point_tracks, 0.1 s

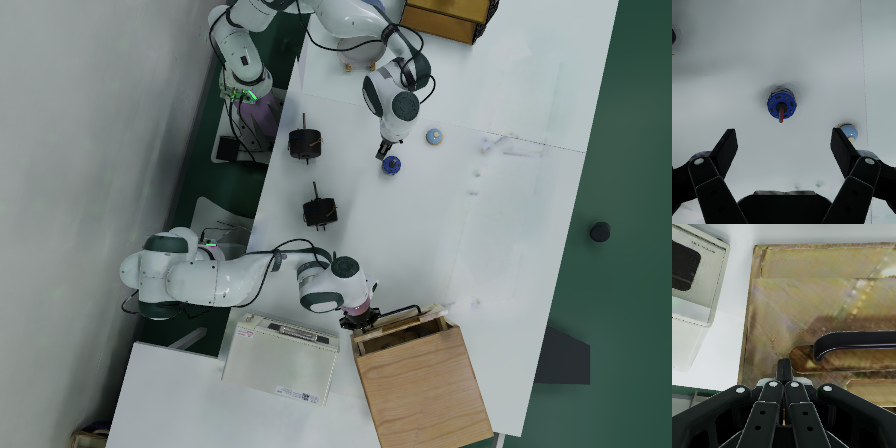R 86 329 1245, 19 65 73, 96 -28 0, 1. L 169 -268 1306, 0 6 100, 46 -89 5, 87. Camera 1554, 0 -5 -100
0: (357.7, 310.2, 1.157)
1: (360.3, 330.0, 1.245)
2: (366.6, 328.1, 1.245)
10: (392.7, 131.9, 1.186)
11: (394.6, 128.1, 1.308)
12: (380.0, 156.7, 1.303)

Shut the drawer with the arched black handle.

0: (363.0, 326.4, 1.155)
1: (365.4, 345.2, 1.243)
2: (371.5, 343.3, 1.243)
10: (392.7, 131.8, 1.186)
11: (394.7, 128.0, 1.308)
12: (380.0, 156.7, 1.303)
